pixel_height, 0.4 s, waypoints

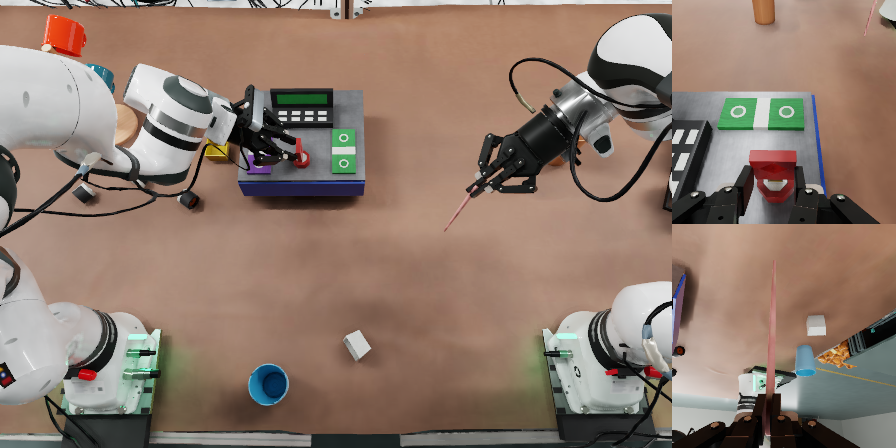R 242 714 336, -67 63 -38, 50 1 -87, 7. L -107 866 511, 75 66 0, 0 0 -100, 37. Camera 1033, -1 93 36, 100 1 0

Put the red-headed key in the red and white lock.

R475190319500500500493 L294152151500501499463
